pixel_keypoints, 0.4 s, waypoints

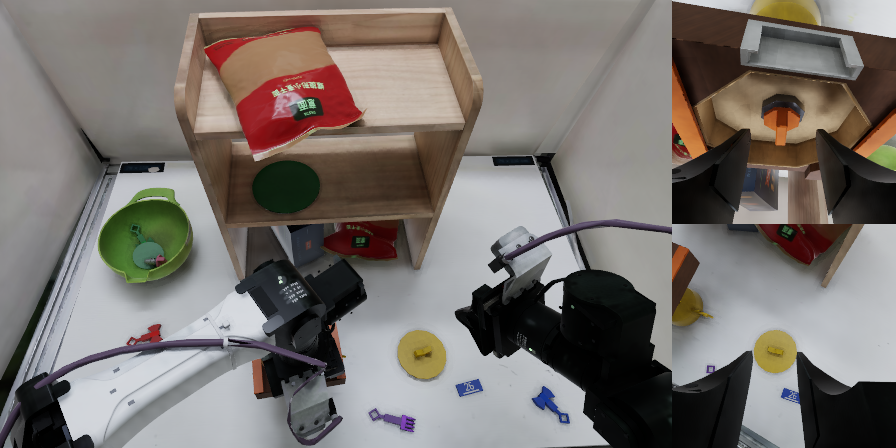R 191 116 590, -46 -32 82, 85 -43 31, 35. L -65 189 675, 0 55 83, -94 28 -19, 53. Camera 831, 2 -56 -83

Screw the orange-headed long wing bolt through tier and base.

R709697500619638499650608501 L454631502450707482471642521
